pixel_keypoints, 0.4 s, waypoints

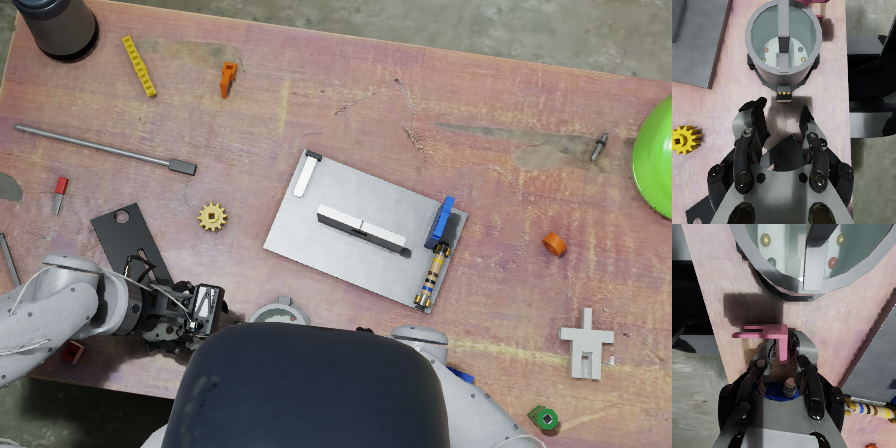R 13 204 1273, -36 9 93, 15 -98 16, 18. L -181 151 1246, 69 23 68, -16 97 -16, 42. Camera 1303, 0 -15 -99

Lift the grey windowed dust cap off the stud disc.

R552709467516718470520685470 L311632500376683500383618500
